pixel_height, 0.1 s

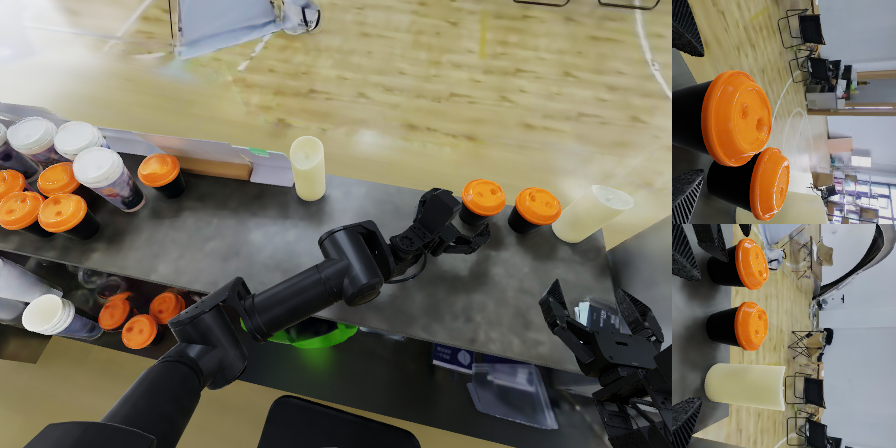R 420 545 194, 14 25 96, 99 0 -15, 95. L 302 624 385, 76 25 60, 62 -1 -78, 95. Camera 678, 0 88 48, 100 0 0

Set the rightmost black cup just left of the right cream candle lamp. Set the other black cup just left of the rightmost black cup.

R580276133500500500499 L463213072500501500500
